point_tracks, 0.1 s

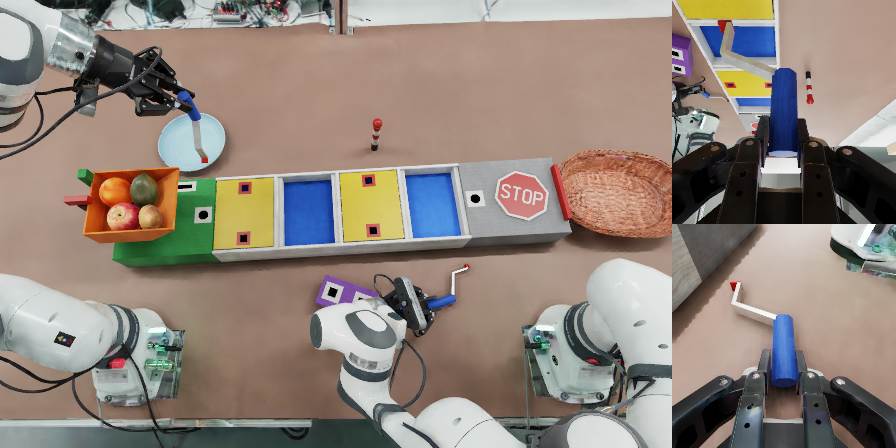R 244 205 1005, 81 -2 58, 29 87 -39, 22. L -294 -243 782, 67 22 71, -6 -94 34, 22. Camera 1036, -2 -34 -94
0: (398.3, 312.2, 0.935)
1: (429.6, 297.3, 1.013)
2: (436.1, 313.3, 0.996)
10: (122.2, 69.7, 0.696)
11: (187.1, 91.2, 0.789)
12: (185.6, 108.9, 0.774)

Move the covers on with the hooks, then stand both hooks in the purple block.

0: (398.5, 312.0, 0.932)
1: (431.7, 301.3, 1.005)
2: (434.8, 308.9, 0.997)
10: (124.2, 69.9, 0.697)
11: (188.4, 95.8, 0.786)
12: (187.7, 104.4, 0.779)
